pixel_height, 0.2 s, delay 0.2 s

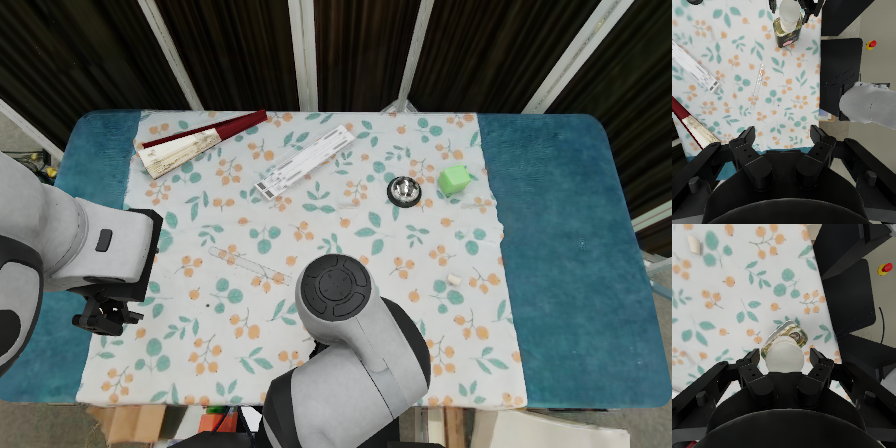R 4 685 80, 0 100 0, -36 0 -93, 78. L -257 507 117, 2 100 1, -5 1 -100, 85. Camera 820, 1 93 37, 100 -1 0

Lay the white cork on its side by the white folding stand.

R358311187500500500470
